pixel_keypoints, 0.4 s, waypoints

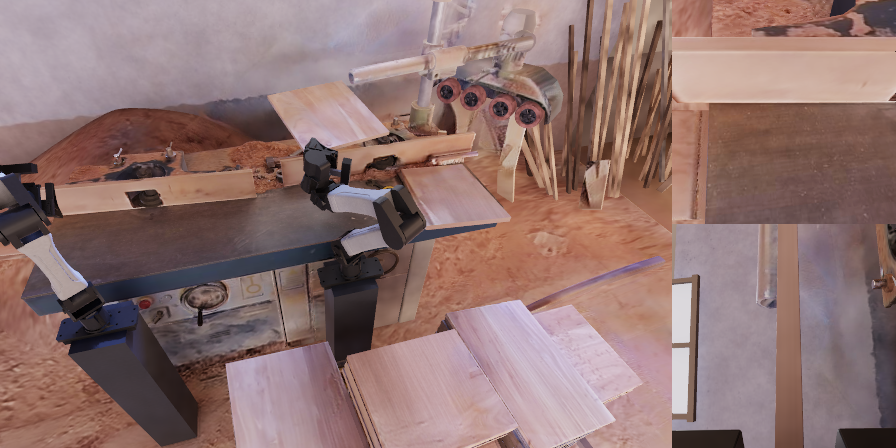R -73 -257 1175, 22 -75 63, -5 63 77, 11. L -893 -21 1161, -10 4 99, 99 -10 10, 73. Camera 927, 0 -72 -69

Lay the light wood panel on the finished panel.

R511411515530372506530380499 L185486500227488500199492500
